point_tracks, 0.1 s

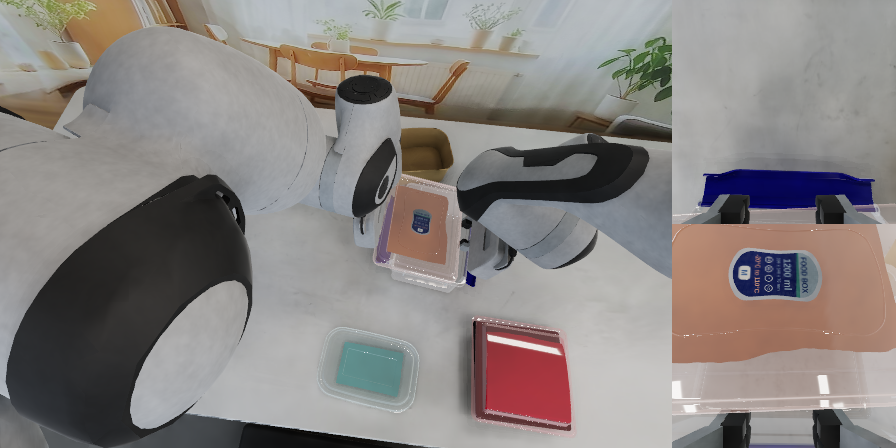R 237 17 781, -37 37 85, 24 -85 48, 33. L 76 -25 778, 14 52 85, 22 -85 48, 35. Camera 768, 1 -49 -87
0: (514.4, 206.7, 0.679)
1: (465.1, 246.3, 0.768)
2: (467.9, 221.3, 0.793)
10: (373.5, 168.9, 0.676)
11: (380.6, 197.9, 0.791)
12: (375.3, 223.1, 0.765)

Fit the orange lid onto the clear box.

0: (515.5, 205.0, 0.670)
1: (463.6, 245.6, 0.757)
2: (466.2, 219.6, 0.784)
10: (380.6, 173.2, 0.682)
11: (387.7, 202.0, 0.796)
12: (382.4, 227.2, 0.769)
